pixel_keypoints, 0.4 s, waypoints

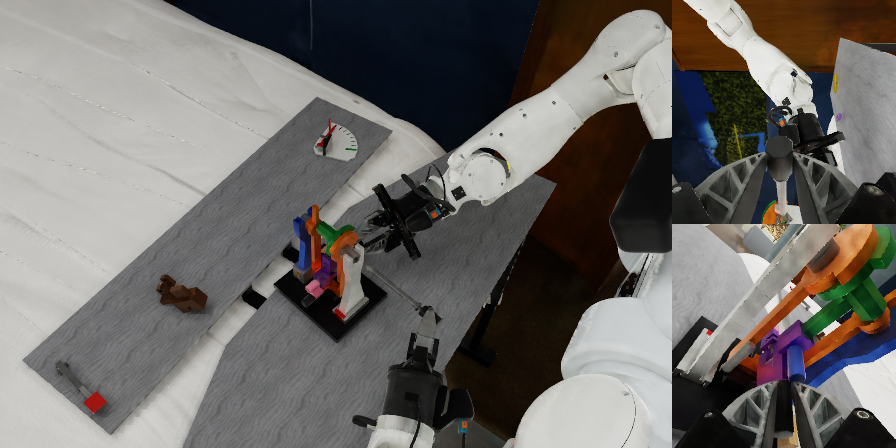R 32 43 1013, -86 52 -3, -50 -84 -21, 14. L 131 137 832, 26 -79 56, 4 59 81, 18. Camera 1038, 0 -63 -78

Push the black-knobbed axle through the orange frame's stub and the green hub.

R573488500519548499512533502 L574757500588644492589635509
